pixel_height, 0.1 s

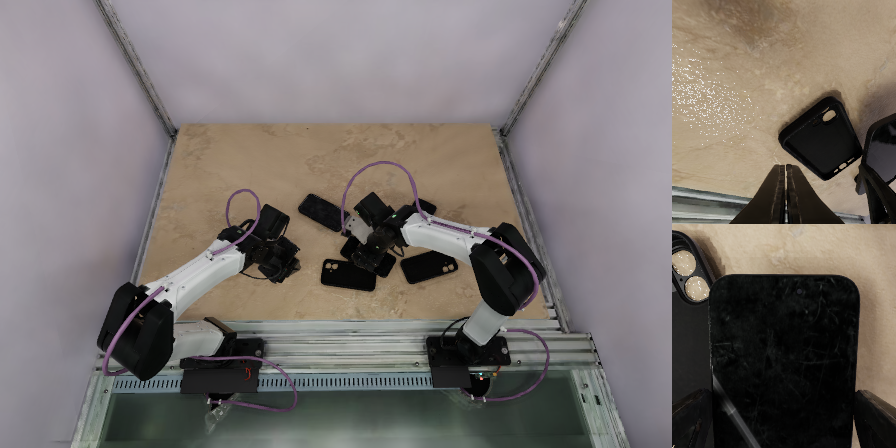R 88 917 428, -25 96 15, 52 0 85, 71. L -95 882 371, 43 89 14, 57 -39 72, 0. Camera 970, 1 87 49, 100 -1 0

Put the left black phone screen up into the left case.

R359259065502470504490
